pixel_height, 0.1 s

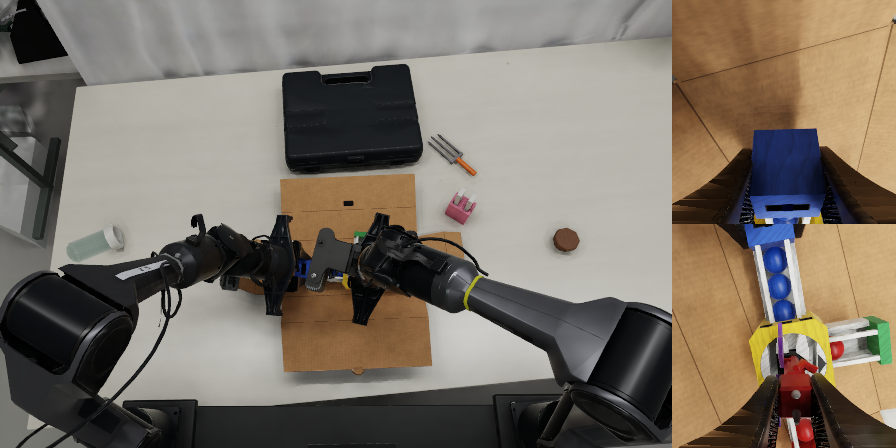R 30 751 240, -12 96 25, 23 -22 95, 17. L -74 823 266, 48 86 16, 9 -23 97, 32. Camera 868, -2 92 39, 100 2 0

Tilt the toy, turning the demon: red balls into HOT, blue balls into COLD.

R363270117494552513483 L302270045495499502468
